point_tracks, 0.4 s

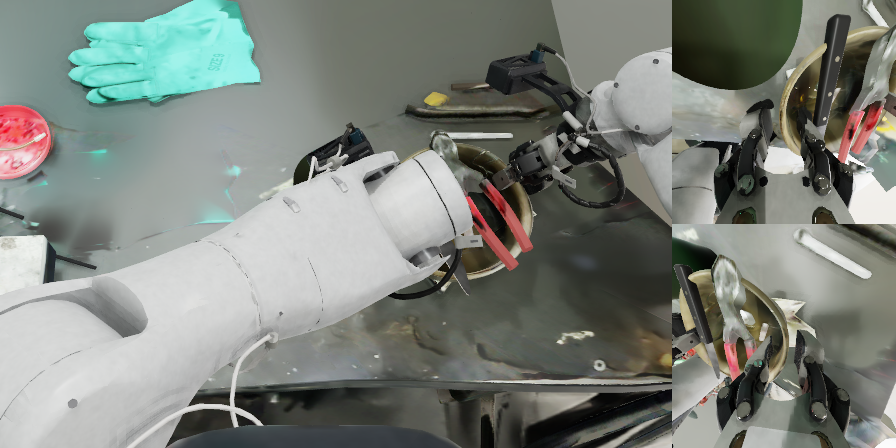R 216 -57 904, -47 30 83, 79 -29 55, 30. L 71 19 856, 6 10 99, 87 -48 0, 29. Camera 871, 8 -40 -91
0: (580.6, 140.7, 0.804)
1: (495.3, 183.3, 0.890)
2: (521.3, 173.4, 0.917)
10: (398.6, 230.7, 0.737)
11: (413.9, 230.0, 0.856)
12: (377.4, 250.2, 0.856)

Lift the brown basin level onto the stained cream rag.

0: (591.0, 131.2, 0.791)
1: (503.2, 175.5, 0.876)
2: (529.8, 165.6, 0.904)
10: (395.8, 225.6, 0.720)
11: (411.6, 225.1, 0.840)
12: (374.3, 245.8, 0.840)
